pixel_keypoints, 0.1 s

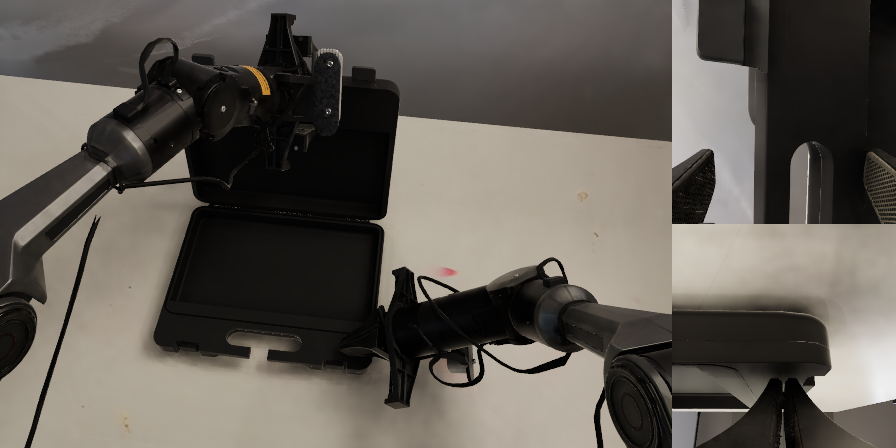R 22 147 738, -75 31 58, -10 82 -56, 0. L -30 -156 729, 42 -22 88, -6 96 26, 77. Camera 736, 0 -57 -82

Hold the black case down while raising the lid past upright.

R608663515528684518526706518 L421293548465353543471240551
